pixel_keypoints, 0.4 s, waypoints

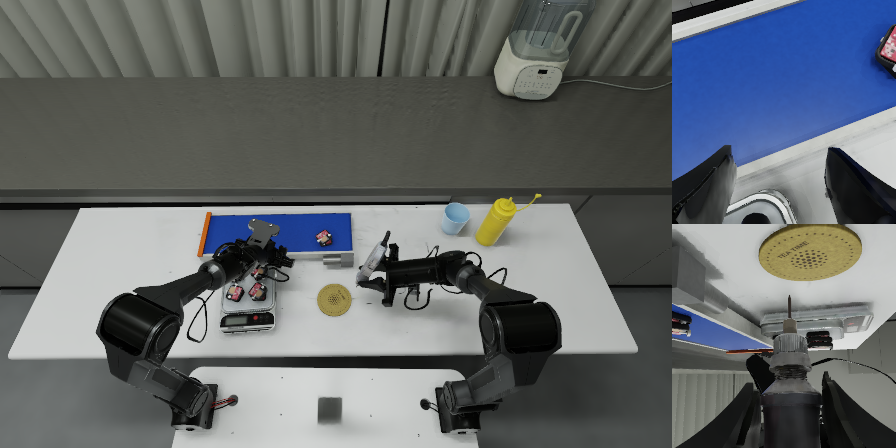R 69 130 888, -84 16 52, -19 81 -56, 33. L -167 68 972, 19 -6 98, 93 33 -17, 50. Camera 933, 0 -57 -82

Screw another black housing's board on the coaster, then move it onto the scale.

R573572500528570492527585508 L453513529489520504469493520
